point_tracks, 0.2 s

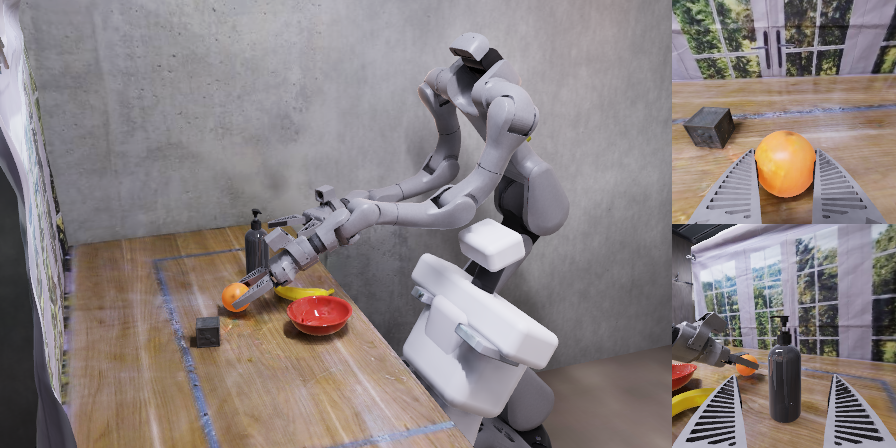R -154 18 2048, -69 26 -67, -72 -23 65, 118. L -261 190 1784, -84 55 -2, -25 -33 91, 76. Camera 838, 0 -94 -34
0: (313.3, 219.8, 2.129)
1: (300.6, 235.7, 2.003)
2: (269.7, 224.7, 2.094)
10: (274.7, 271.5, 1.787)
11: (234.3, 289.0, 1.828)
12: (238.4, 304.9, 1.740)

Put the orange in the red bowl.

0: (313.3, 219.8, 2.129)
1: (300.8, 235.8, 2.003)
2: (269.5, 224.7, 2.094)
10: (278.1, 259.9, 1.772)
11: (238.4, 281.2, 1.794)
12: (240.8, 290.0, 1.744)
